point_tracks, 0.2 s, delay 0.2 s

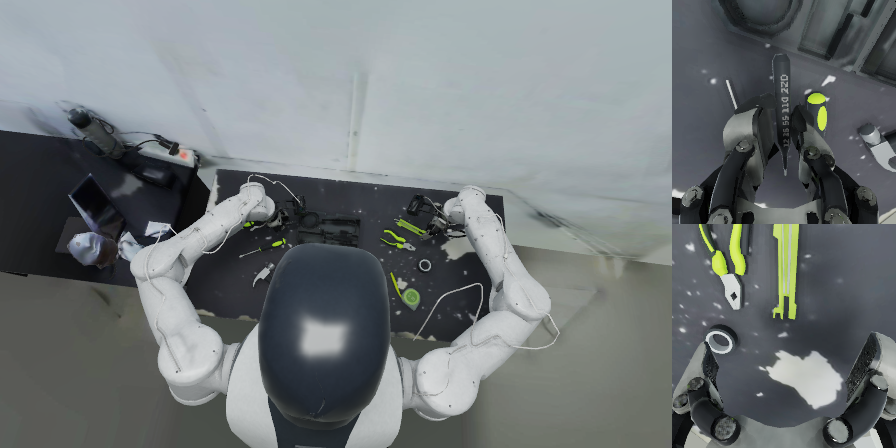R 338 0 1207, -22 22 95, 48 -83 30, 119. L -195 0 1228, 23 27 94, 20 93 -32, 12. Camera 1252, 1 -33 -94
0: (446.8, 215.9, 1.093)
1: (421.4, 240.0, 1.186)
2: (436.5, 208.4, 1.228)
10: (269.9, 214.2, 1.116)
11: (283.9, 227.9, 1.223)
12: (282.6, 219.9, 1.233)

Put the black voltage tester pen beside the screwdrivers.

0: (451.9, 216.1, 1.077)
1: (425.6, 240.3, 1.171)
2: (441.0, 207.9, 1.212)
10: (261.6, 220.8, 1.171)
11: (275.8, 231.1, 1.281)
12: (274.4, 226.4, 1.288)
